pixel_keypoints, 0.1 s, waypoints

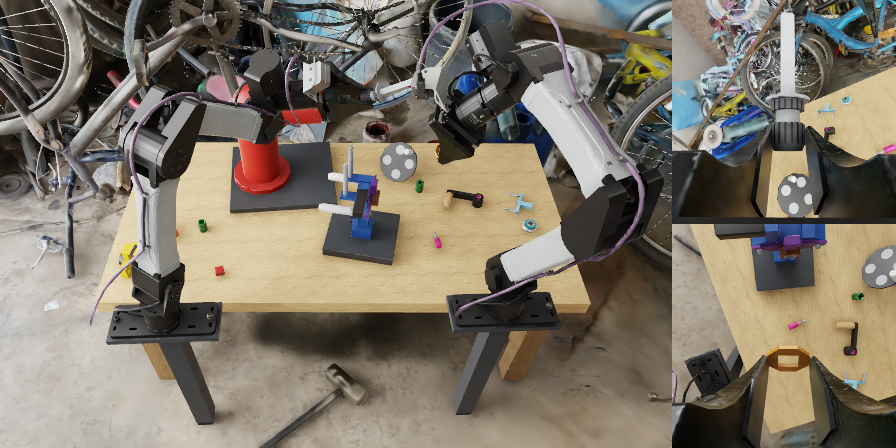R 199 -136 1018, -56 33 76, 29 -78 55, 36. L 60 -249 1090, 99 -5 -15, 2 98 -20, 28. Camera 1402, 0 -66 -75

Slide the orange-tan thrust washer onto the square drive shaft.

R663279476601324478600309454 L471317500531318502530304497
